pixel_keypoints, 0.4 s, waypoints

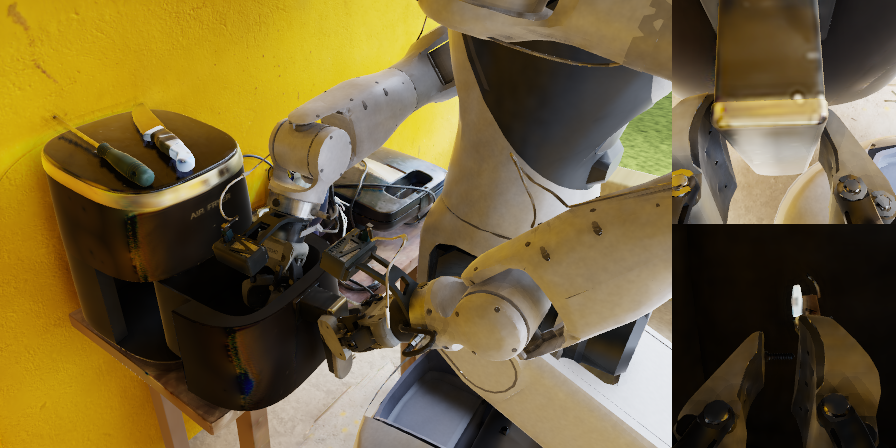R -107 125 803, -29 95 13, -79 -31 53, 13. L 2 135 721, -71 20 68, 56 -43 71, 42. Camera 619, 0 -85 -52

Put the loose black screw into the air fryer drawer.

R451533509434650514424642505 L572640500506645480497657521
